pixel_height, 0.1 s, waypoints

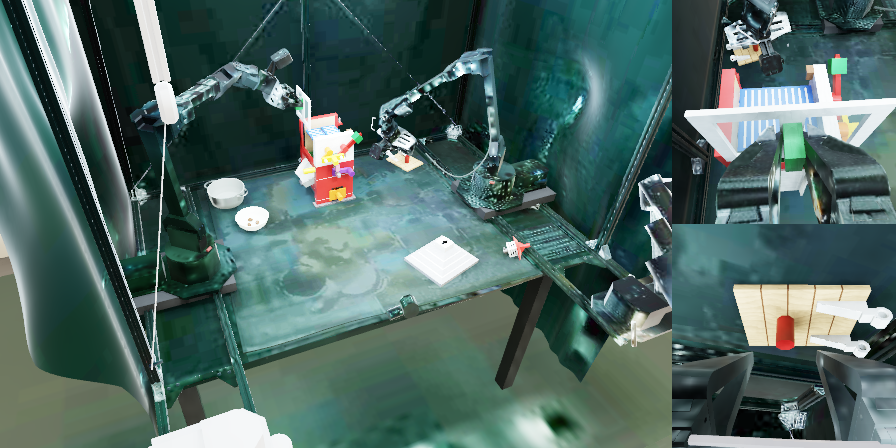R 246 877 1526, 39 87 31, -63 1 77, 44. L -106 607 1323, 79 54 31, 38 -2 -93, 12. Camera 936, 0 62 78, 100 0 0

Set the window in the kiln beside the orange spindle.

R404151060500499499499 L302106317500499496488
